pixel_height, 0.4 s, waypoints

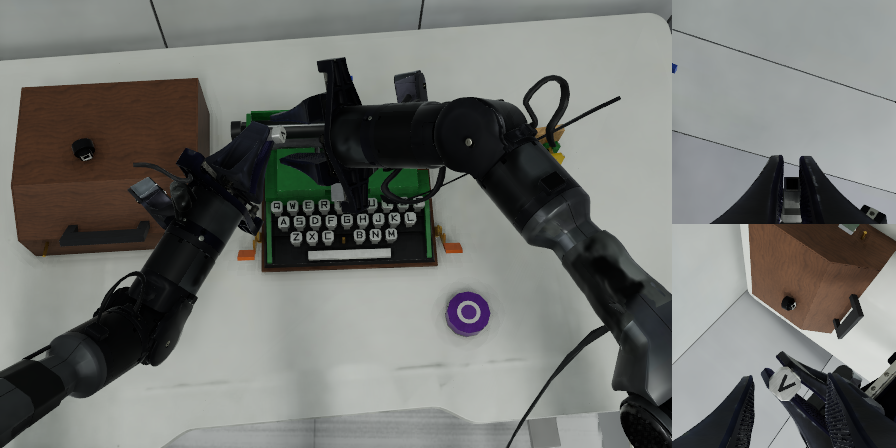R -45 649 349, -75 59 30, 16 60 -78, 36. L -82 666 357, 48 -7 88, -32 -94 10, 8. Camera 946, 0 93 37, 100 0 0

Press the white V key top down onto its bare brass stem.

R284134294503500501501 L256139281500500501492
